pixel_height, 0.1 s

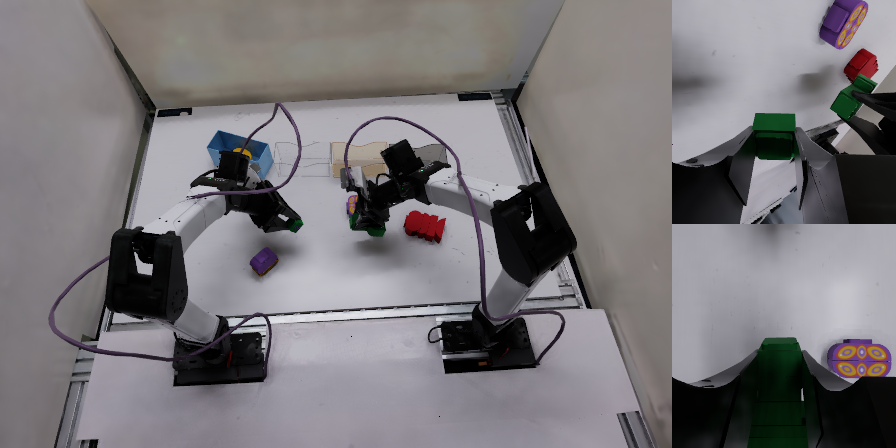R 33 832 472, -80 60 -6, -6 3 100, 31. L -130 824 468, 55 79 28, 66 -62 44, 31. Camera 936, -2 88 48, 100 2 0

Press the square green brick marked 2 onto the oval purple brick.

R365231061502503476485 L277228118494484522485
